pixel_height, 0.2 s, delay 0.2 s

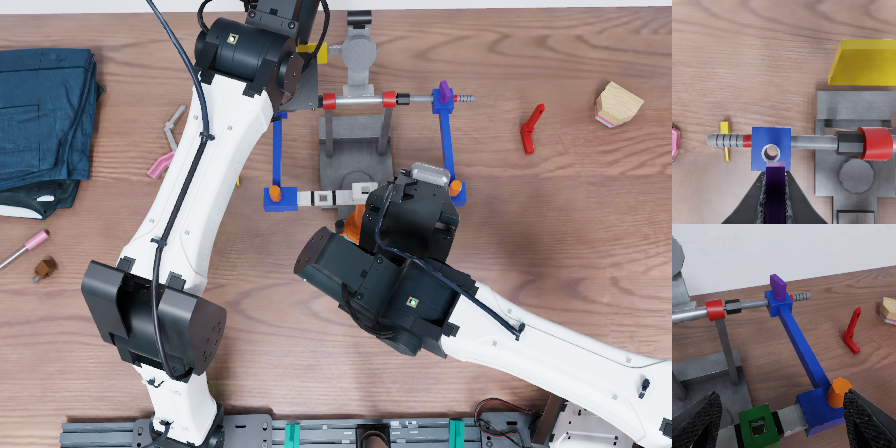R 101 640 271, 30 34 89, 95 -6 -30, 59. L -79 645 420, -6 88 47, 100 5 5, 7. Camera 891, 0 94 33, 100 0 0

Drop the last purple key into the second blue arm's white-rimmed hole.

R420190251500500500501 L276093221496502501494
